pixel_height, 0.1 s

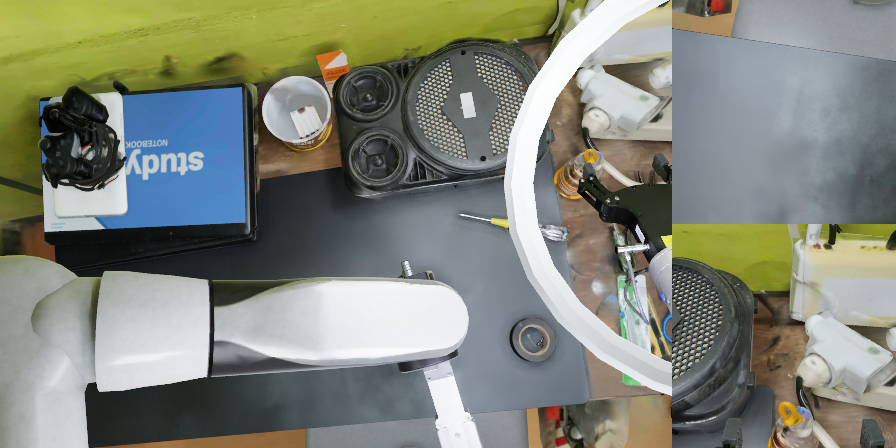R 240 663 158, -9 60 80, 99 1 11, 69. L 22 800 1, 8 100 2, -96 8 -29, 40. Camera 856, -13 98 16, 99 13 0

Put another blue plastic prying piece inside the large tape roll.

L382299051500509505501
